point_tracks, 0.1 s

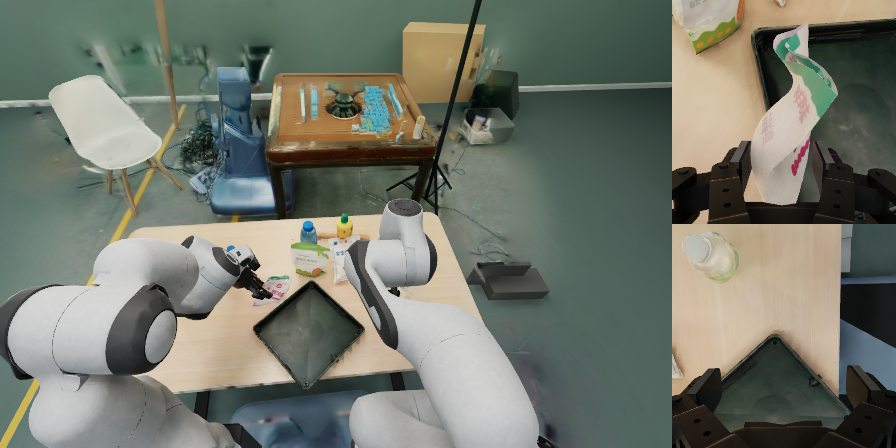R 139 187 898, -1 68 73, 8 73 -68, 85. L -238 221 1070, 48 50 72, 52 51 -69, 42. Camera 1100, 3 -66 -75
0: (391.1, 265.6, 0.810)
1: (382.0, 274.9, 0.933)
2: (389.0, 307.5, 0.862)
10: (240.2, 276.3, 0.983)
11: (268.5, 296.0, 1.049)
12: (261.8, 284.0, 1.091)

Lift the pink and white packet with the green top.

10: (224.9, 282.6, 0.996)
11: (256.5, 290.7, 1.077)
12: (254.3, 286.1, 1.091)
